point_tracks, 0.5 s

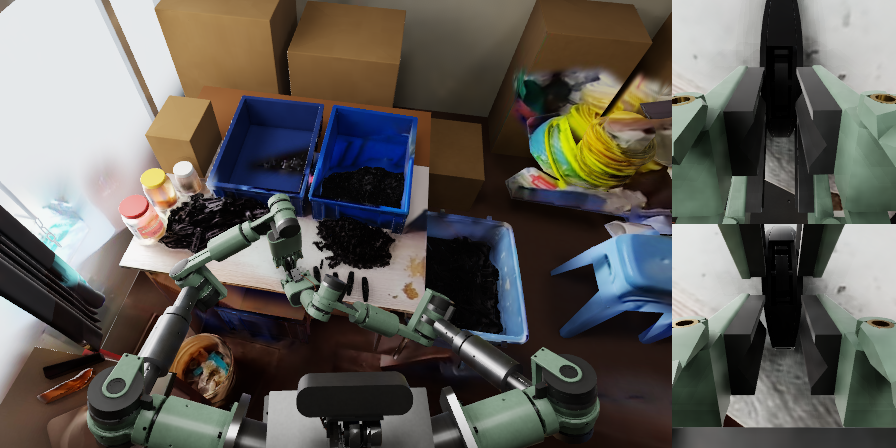R -137 169 1294, -29 -15 94, 92 -32 23, 18. L -151 133 1297, -2 56 83, 90 -34 26, 15. Camera 1188, 1 -56 -83
0: (301.3, 287.4, 1.180)
1: (288.0, 278.4, 1.289)
2: (299.0, 274.2, 1.298)
10: (286.1, 245.9, 1.197)
11: (294.2, 263.1, 1.301)
12: (284.1, 267.1, 1.292)

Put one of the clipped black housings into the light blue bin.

0: (301.3, 287.5, 1.180)
1: (288.7, 278.2, 1.290)
2: (298.4, 274.5, 1.297)
10: (285.4, 242.8, 1.184)
11: (296.1, 259.5, 1.290)
12: (281.0, 265.4, 1.277)
